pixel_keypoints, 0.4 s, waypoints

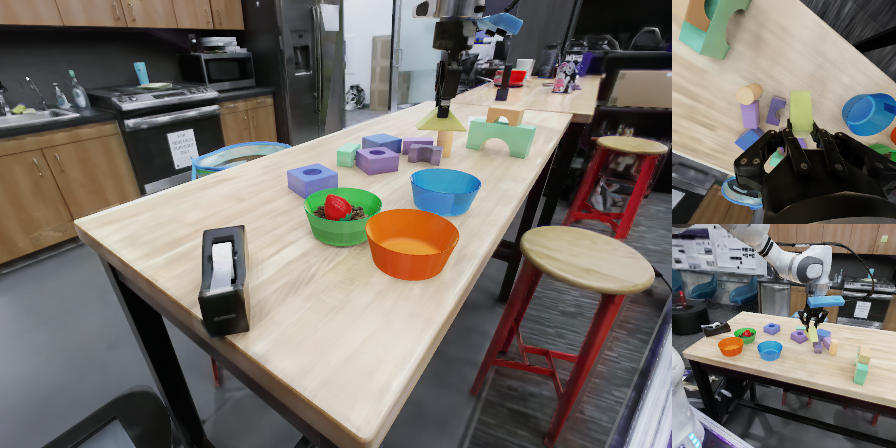R 225 -241 699, -1 87 49, -12 48 -87, 36. Camera 266, -1 -87 -49

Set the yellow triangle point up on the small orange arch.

R670198590659288559657289608
